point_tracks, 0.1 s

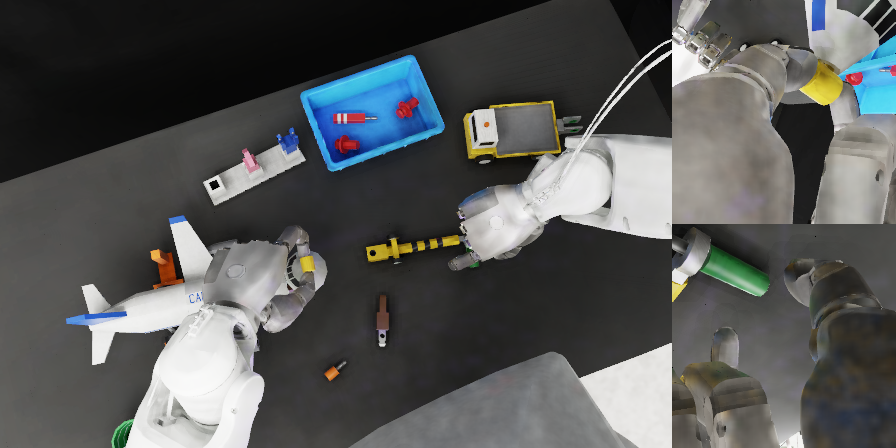R 219 44 970, 1 26 96, 99 -14 3, 44, tips -46 -72 198, -42 -124 197, -19 -80 96, 0 -82 92, 20 -87 81. L -37 54 825, 46 3 89, -29 -94 18, 14, tips -39 89 192, -39 113 195, -17 78 100, 1 80 93, 21 83 84. Camera 998, 0 -20 -98
0: (498.8, 233.4, 0.854)
1: (459.4, 256.0, 0.969)
2: (500.5, 250.1, 0.971)
3: (-0.046, -0.072, 0.198)
4: (-0.042, -0.124, 0.197)
5: (-0.019, -0.080, 0.096)
6: (0.000, -0.082, 0.092)
7: (0.020, -0.087, 0.081)
10: (254.0, 268.9, 0.718)
11: (303.4, 253.4, 0.828)
12: (310.8, 278.5, 0.822)
13: (-0.039, 0.089, 0.192)
14: (-0.039, 0.113, 0.195)
15: (-0.017, 0.078, 0.100)
16: (0.001, 0.080, 0.093)
17: (0.021, 0.083, 0.084)

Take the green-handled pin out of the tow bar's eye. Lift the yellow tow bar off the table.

0: (498.7, 233.5, 0.854)
1: (458.5, 256.2, 0.969)
2: (501.4, 250.0, 0.971)
7: (0.020, -0.088, 0.081)
10: (267.7, 267.0, 0.724)
11: (312.1, 254.7, 0.835)
12: (318.4, 275.8, 0.830)
14: (-0.039, 0.112, 0.195)
